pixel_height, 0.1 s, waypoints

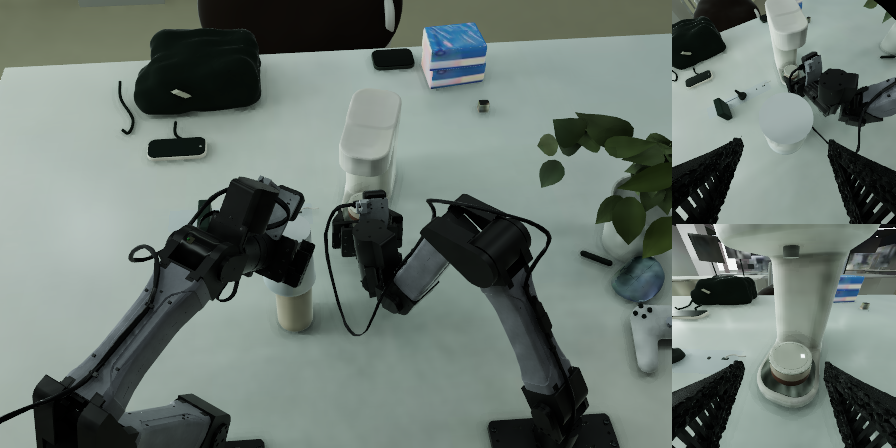R 54 1057 972, -12 17 98, 99 2 11, 84. L -86 874 737, 27 69 67, 90 7 -44, 94. Camera 1123, 0 75 67, 100 0 0

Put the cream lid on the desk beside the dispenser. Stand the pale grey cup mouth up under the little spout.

R364219025494499489499 L288246220502501497500
